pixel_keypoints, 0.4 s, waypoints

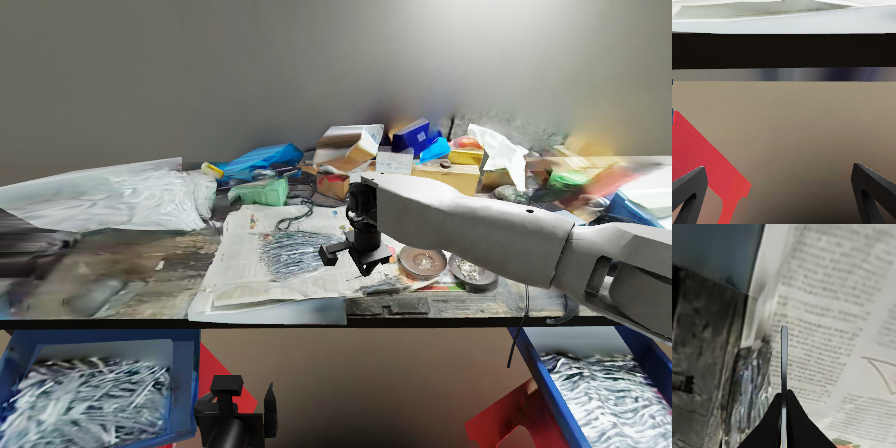R 68 109 760, 2 77 64, -36 -59 73, 3. L -168 312 624, 2 -28 96, 100 0 -2, 89. Base. Camera 605, -2 -78 -63

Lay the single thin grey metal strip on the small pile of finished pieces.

R541517496539579499536572493 B500500500
